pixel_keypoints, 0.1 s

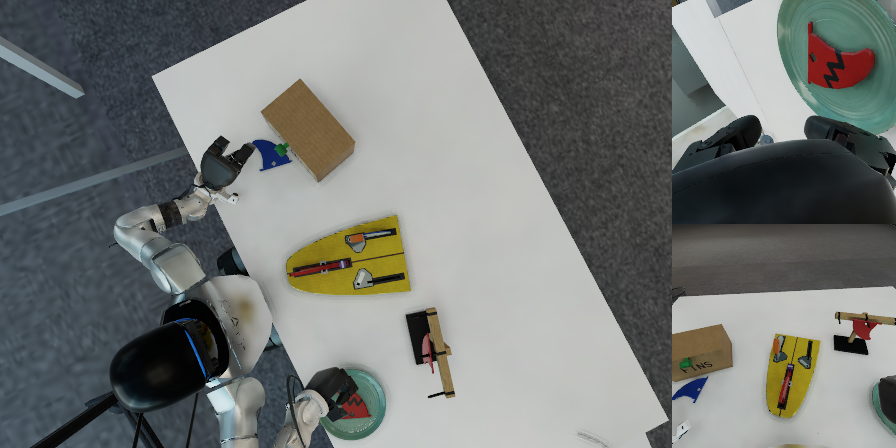R 21 417 926, 50 72 48, 6 -59 81, 34, tips -24 60 122, -24 108 123, -53 48 55. L -212 -183 964, 59 -58 55, 58 -16 -80, 28, tips 25 63 121, 28 107 118, 58 47 55. Camera 1049, 0 -4 -100

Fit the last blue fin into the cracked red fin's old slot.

R481727503508787500509749506t500500500i500499500m500500500 L373424502415387514407393504i500499500
